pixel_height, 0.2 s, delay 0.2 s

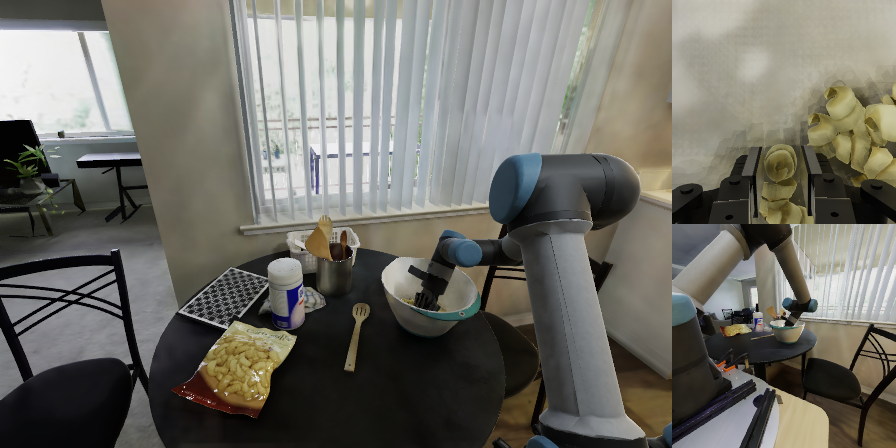R 257 701 799, -39 84 -37, -15 34 93, 22. Camera 744, 0 41 91, 100 0 0

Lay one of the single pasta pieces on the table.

R418323041499500500492
